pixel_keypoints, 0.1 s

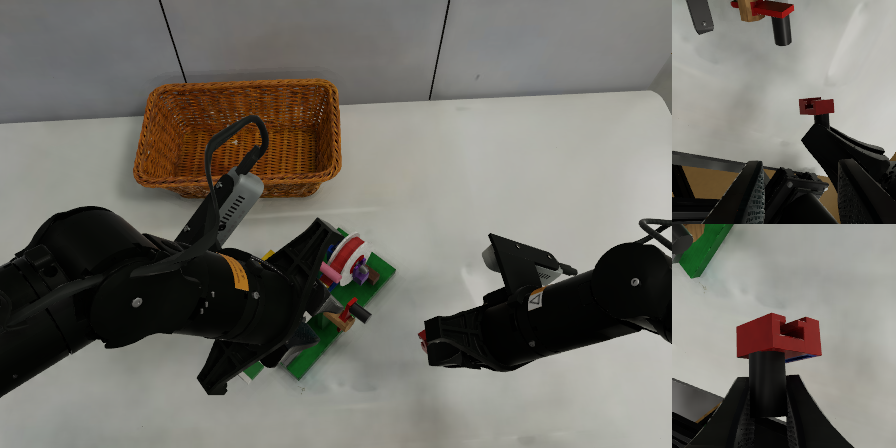R 116 139 571, -55 40 73, 83 21 51, 13. L -19 84 482, 49 26 83, 60 -79 -11, 31. Camera 684, 0 -52 -85

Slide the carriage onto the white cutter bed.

R687637499589681504603688490 L337627440448604465417663468
